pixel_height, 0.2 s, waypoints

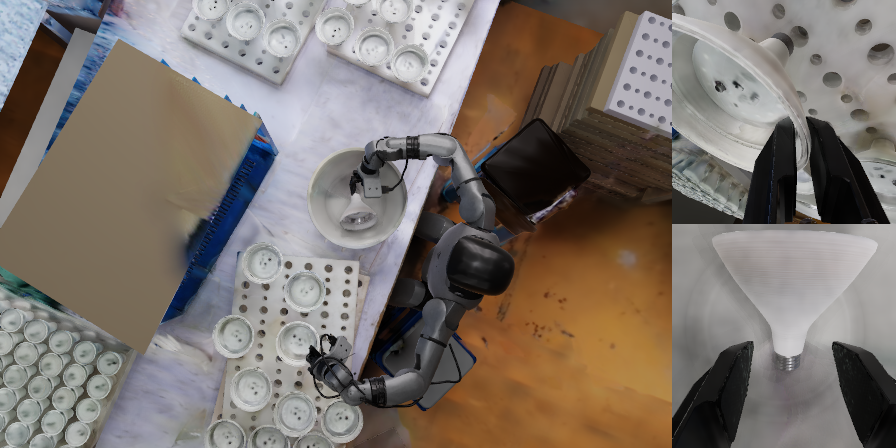R 70 1410 211, -17 83 -54, -97 -23 -5, 49. L -75 1295 -254, -42 90 10, 60 37 -71, 8. Camera 1504, 0 100 8, 100 0 0

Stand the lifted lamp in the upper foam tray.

R361193094500500500501 L311358201498499499492
